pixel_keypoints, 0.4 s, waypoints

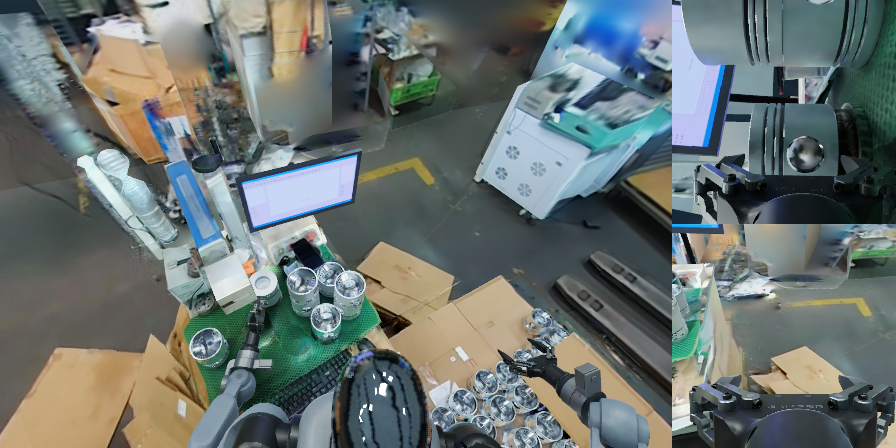R 525 358 967, -26 -23 94, 95 -24 20, 103. L -283 297 1235, 8 -78 62, 0 62 78, 102. Camera 1234, 0 -63 -78

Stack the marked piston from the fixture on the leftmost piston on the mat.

L419659504430625507423602500
